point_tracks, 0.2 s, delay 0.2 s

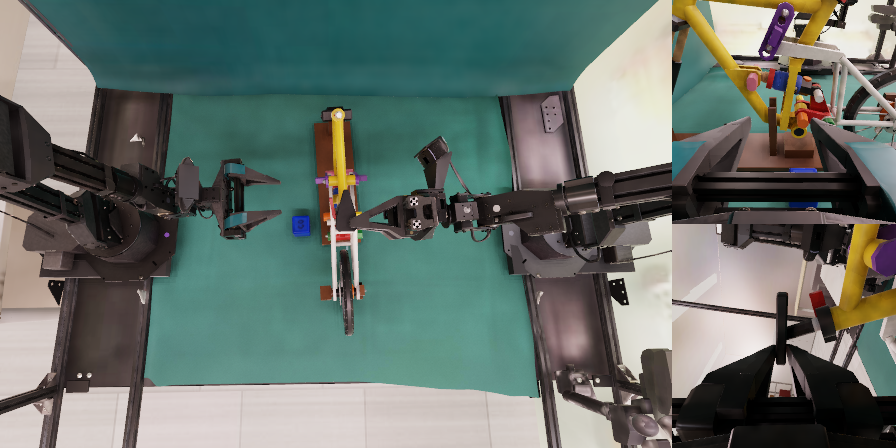R 31 -1 520, -99 8 -9, -9 9 99, 8. L -118 -52 664, 100 -6 2, 6 97 -22, 52. Camera 793, 2 -22 -97
0: (433.0, 217.1, 0.531)
1: (357.6, 222.6, 0.506)
2: (355.0, 224.4, 0.534)
10: (212.5, 200.7, 0.661)
11: (275.5, 215.2, 0.656)
12: (274.5, 179.2, 0.671)

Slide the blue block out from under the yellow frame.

0: (431.5, 225.6, 0.545)
1: (357.3, 233.8, 0.528)
2: (355.8, 234.0, 0.548)
10: (212.5, 200.7, 0.661)
11: (275.5, 215.3, 0.656)
12: (274.5, 179.0, 0.671)
